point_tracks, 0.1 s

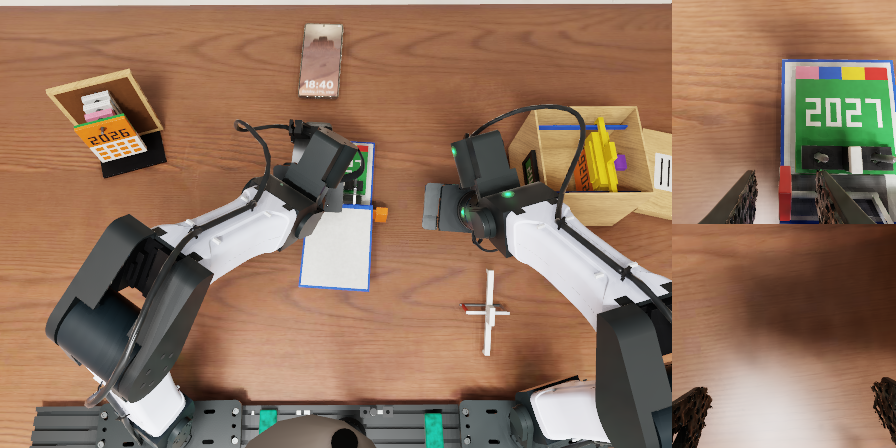R 199 -25 877, 1 -6 100, 100 7 -1, 93. L -37 -73 889, 4 -28 96, 100 6 -2, 30. Camera 883, 0 -34 -94
0: (482.0, 210.8, 0.757)
1: (427.0, 205.4, 0.878)
2: (498.9, 210.7, 0.877)
10: (305.7, 195.2, 0.774)
11: (328.2, 178.8, 0.889)
12: (296.9, 177.0, 0.890)

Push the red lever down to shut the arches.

0: (481.9, 210.8, 0.757)
1: (427.1, 205.5, 0.878)
2: (498.9, 210.7, 0.877)
10: (305.5, 196.7, 0.777)
11: (327.9, 180.5, 0.892)
12: (296.4, 178.6, 0.893)
